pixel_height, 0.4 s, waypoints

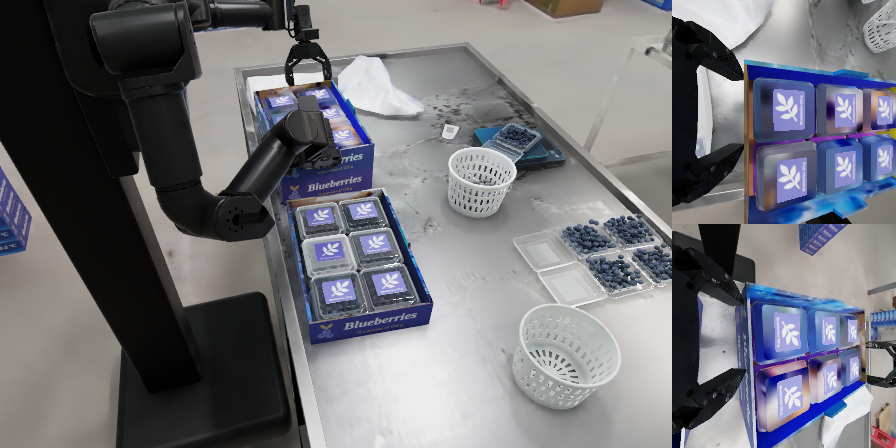R -76 781 1033, -15 80 58, 97 0 25, 103. L -88 777 1448, 10 92 -37, -96 -1 -28, 103. Camera 894, 0 69 72, 100 0 0

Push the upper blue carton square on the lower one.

R311173119503497500500 L308089119498499498500
